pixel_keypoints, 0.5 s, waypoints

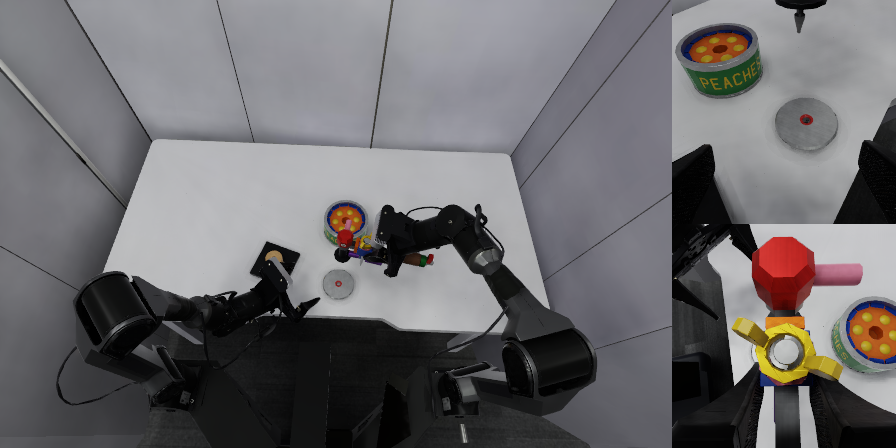R 79 58 807, -63 26 73, 23 -84 49, 29. L -82 146 883, 67 -18 72, 59 72 -37, 99. Camera 936, 2 -49 -87

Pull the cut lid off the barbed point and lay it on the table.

R563520497523545510525533493 L374608422425585459399560436
